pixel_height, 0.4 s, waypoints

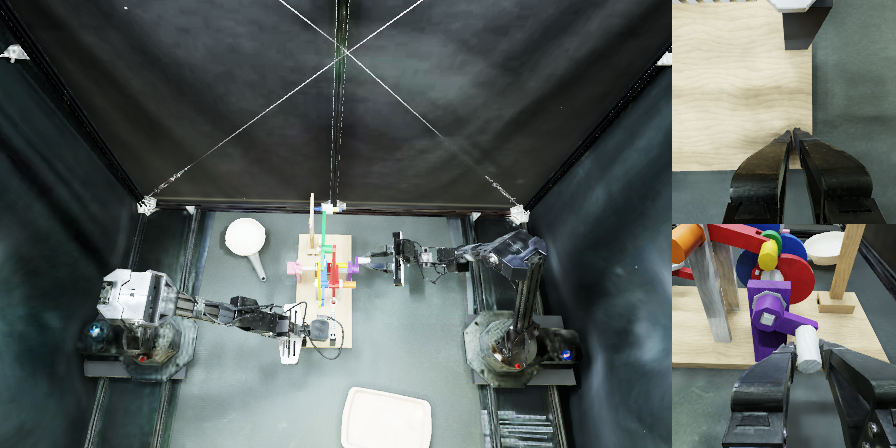R 113 1173 446, -97 23 3, 2 -8 100, 15. L -59 1228 233, 36 93 0, 0 0 -100, 0. Camera 1249, 2 90 43, 100 -2 0

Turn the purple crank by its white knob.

R365272056497501498485 L302340013499500503500
